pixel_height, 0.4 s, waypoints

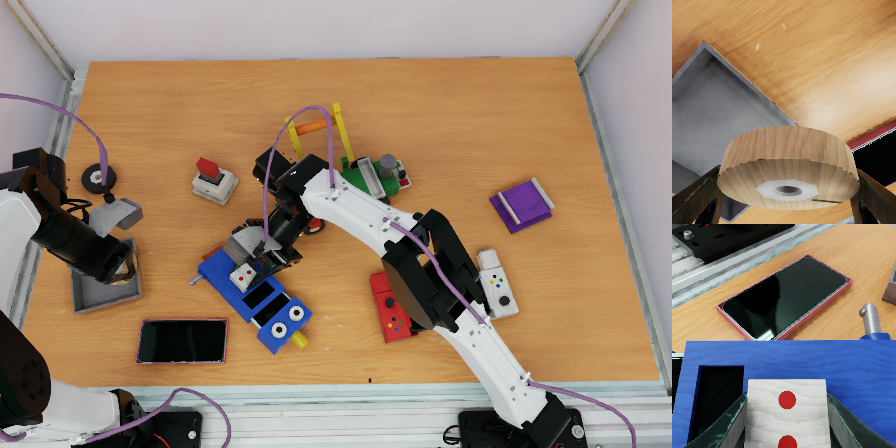R -151 797 249, -63 50 -60, -71 -6 70, 36. L -364 770 259, 16 99 -3, 87 -16 -47, 63. Camera 863, 1 92 40, 100 -1 0

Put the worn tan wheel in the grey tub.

R245276066500500500485 L101268083477503525486
